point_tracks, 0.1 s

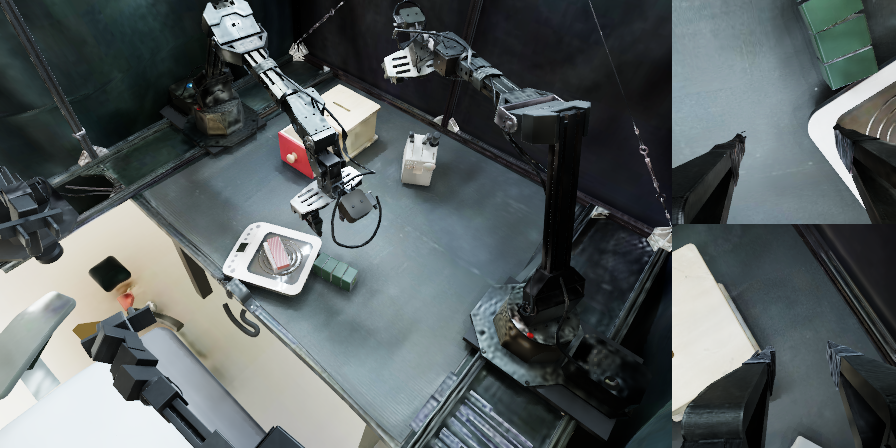R 159 -364 1078, -23 -4 97, 94 -26 21, 31. L -12 1 913, 7 70 71, -77 49 -41, 53. Camera 794, 1 -63 -77
0: (420.2, 61.9, 0.962)
1: (390.5, 79.4, 1.073)
2: (409.2, 75.5, 1.084)
10: (325.3, 180.7, 0.828)
11: (316.5, 233.2, 0.898)
12: (343.4, 216.2, 0.928)

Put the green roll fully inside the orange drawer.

0: (420.2, 61.8, 0.962)
1: (390.5, 79.4, 1.073)
2: (409.2, 75.5, 1.084)
10: (326.3, 199.0, 0.792)
11: (323.1, 255.4, 0.856)
12: (345.7, 232.3, 0.894)
